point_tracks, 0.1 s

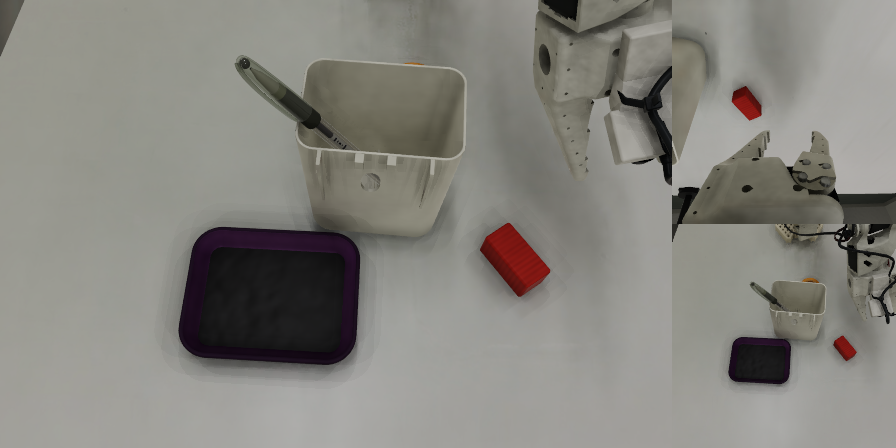R 151 -38 338, 17 72 68, 98 -19 -4, 38. Camera 384, -2 -42 -91
0: (648.7, -71.8, 0.257)
1: (557.4, 165.8, 0.340)
2: (663.1, 145.4, 0.337)

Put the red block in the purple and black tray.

0: (646.0, -19.1, 0.255)
1: (551.1, 206.3, 0.338)
2: (649.0, 178.7, 0.342)
